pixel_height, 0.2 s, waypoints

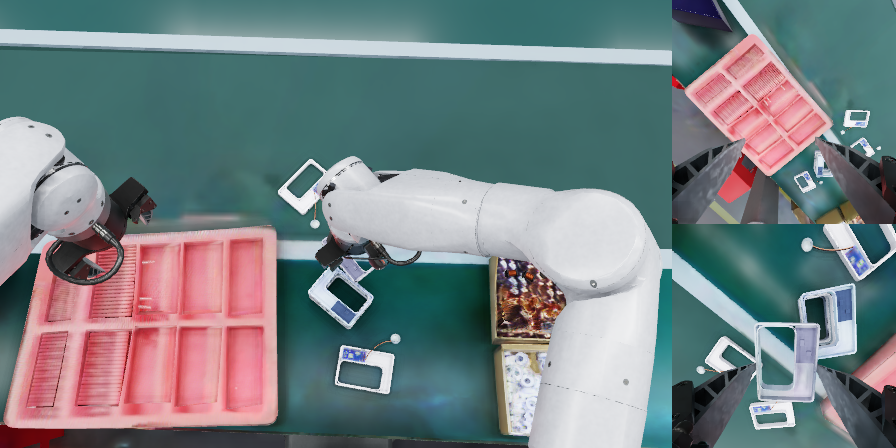R 28 999 297, -2 100 2, -78 -1 -63, 67. L -286 800 239, 0 100 0, 63 0 78, 82. Camera 1084, 0 95 32, 100 0 0

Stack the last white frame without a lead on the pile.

R332280075499478497489 L127248284500500500501
